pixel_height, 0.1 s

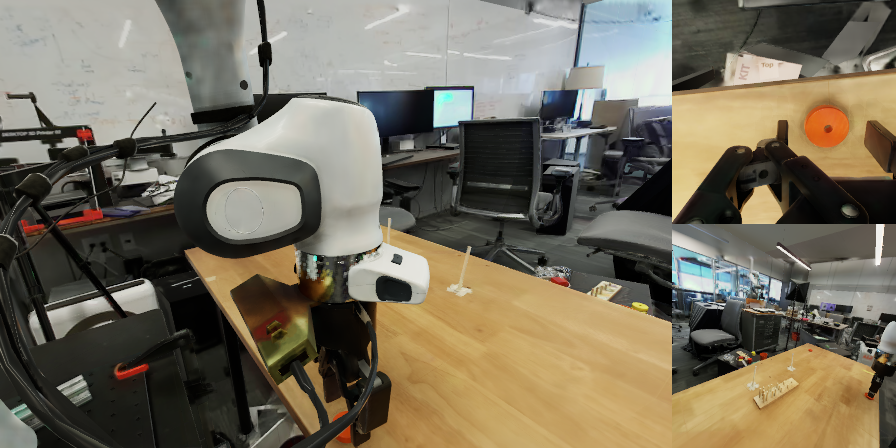R -7 330 303, -2 100 -2, -47 1 88, 59. Camera 360, -2 30 95, 100 6 0

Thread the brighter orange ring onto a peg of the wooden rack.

R347417020501500498501
